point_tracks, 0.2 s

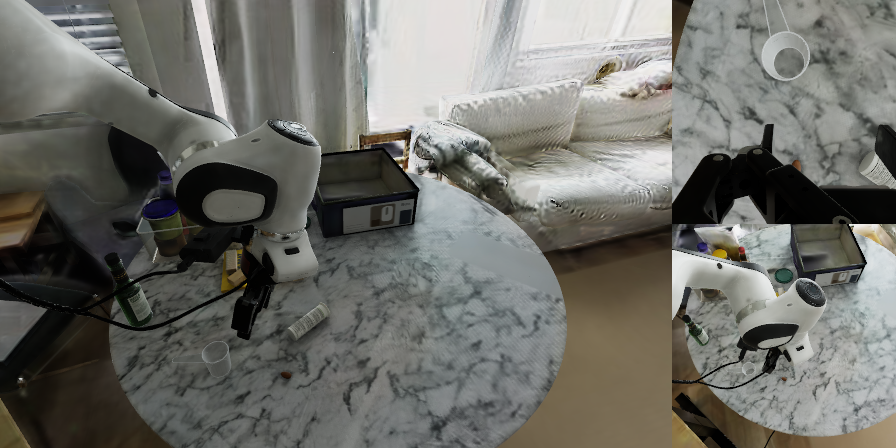R -142 164 630, -28 80 52, 21 -48 85, 75. Camera 602, -2 -82 -57
0: (266.0, 267.5, 0.567)
1: (241.5, 339.7, 0.590)
2: (263.9, 301.0, 0.671)

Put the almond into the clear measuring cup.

0: (264.6, 280.2, 0.550)
1: (250.2, 355.8, 0.576)
2: (275.3, 313.7, 0.654)
